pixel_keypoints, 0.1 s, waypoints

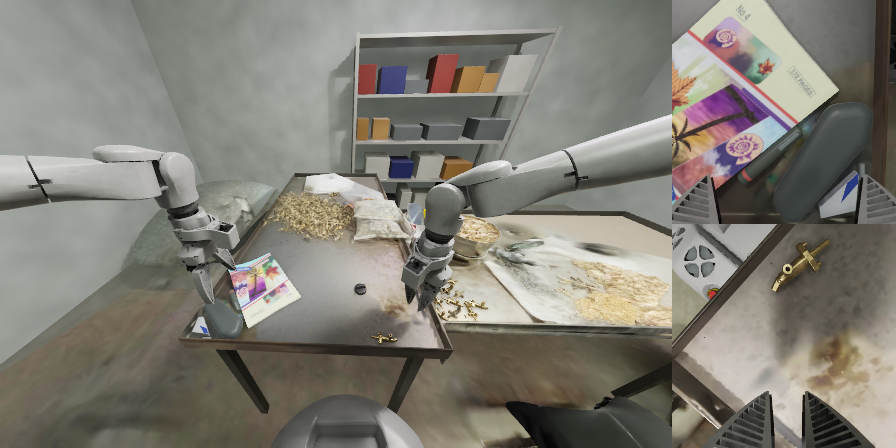R 233 230 566, 2 84 54, -65 -40 65, 23. L -336 174 570, 2 84 54, -5 54 -84, 110. Base. Camera 573, -1 -84 -54

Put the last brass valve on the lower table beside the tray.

R571598415573651424555634427 L371542501372619492398563506 B500500500
